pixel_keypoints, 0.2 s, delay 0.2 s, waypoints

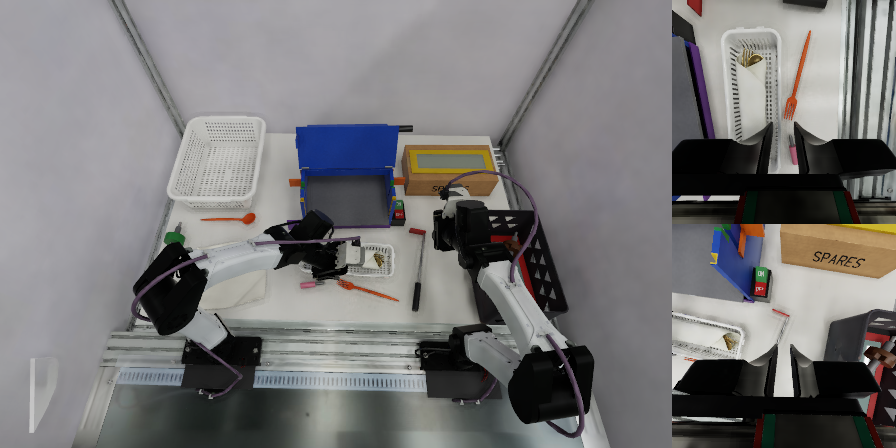R 275 25 937, -12 -32 94, 99 -14 8, 18. L 6 127 950, 68 37 64, -6 89 -45, 30. Camera 960, 0 -51 -86

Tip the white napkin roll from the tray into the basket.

R621540500597515501607512500 L472550516504580516505558511
